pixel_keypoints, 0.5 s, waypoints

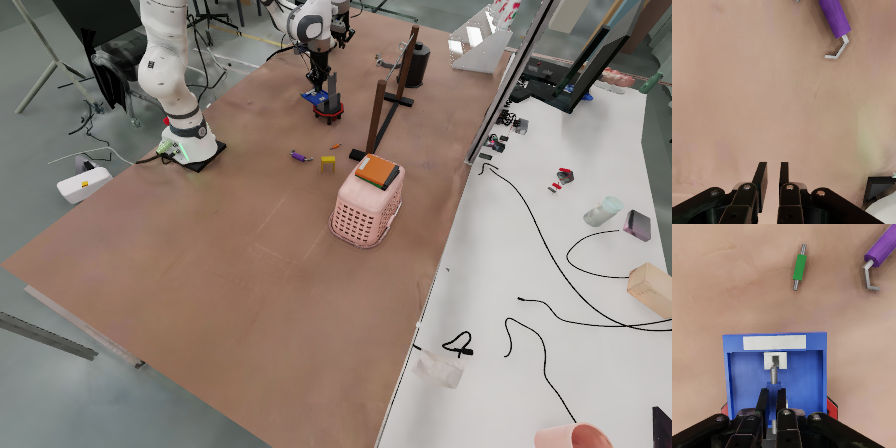R -77 -595 1351, -7 57 82, 69 -57 45, 11. L 29 -861 1474, 6 37 93, -90 -39 21, 14. Camera 871, 6 -58 -81

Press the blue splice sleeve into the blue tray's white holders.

R483260504481302506484299502 L505197500504233499508234501
